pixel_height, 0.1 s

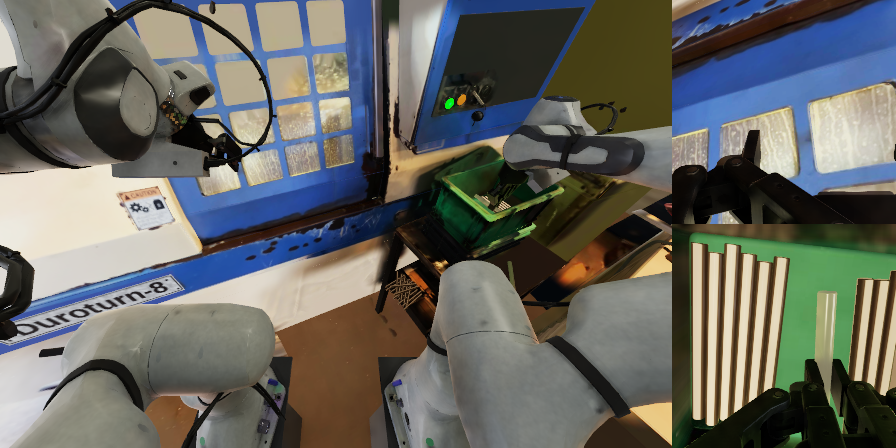R 534 551 613, 3 100 2, -87 3 -49, 12. L -265 302 457, 2 89 46, -100 2 0, 88. Camera 700, 0 72 69, 100 0 0

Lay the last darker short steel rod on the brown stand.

R494205157498500503488
